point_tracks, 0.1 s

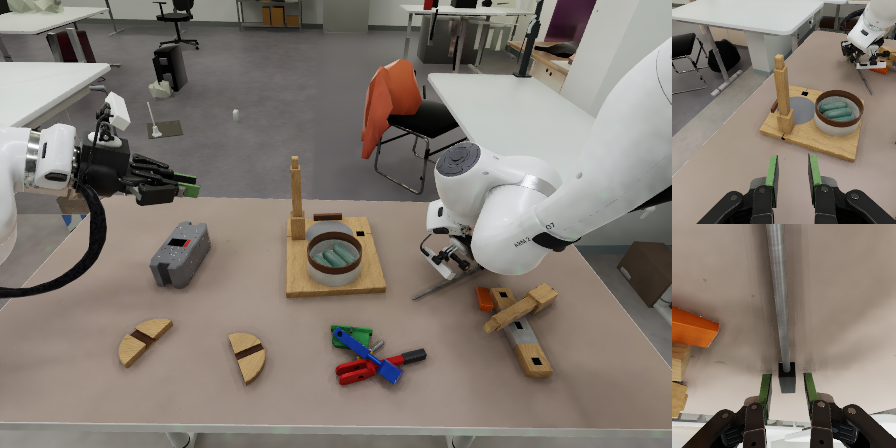R 335 77 810, 44 52 73, -50 -54 68, 29. L -254 -66 640, 78 10 61, 47 55 -69, 31. Camera 563, 3 -79 -61
0: (479.5, 231.5, 0.722)
1: (496.7, 265.9, 0.793)
2: (479.3, 252.4, 0.826)
10: (110.7, 173.6, 0.566)
11: (193.5, 193.6, 0.622)
12: (187.7, 179.7, 0.657)

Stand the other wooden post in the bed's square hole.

0: (479.6, 228.2, 0.716)
1: (496.8, 263.1, 0.787)
2: (479.3, 249.7, 0.821)
10: (110.7, 173.7, 0.566)
11: (193.6, 193.7, 0.622)
12: (187.7, 179.6, 0.657)
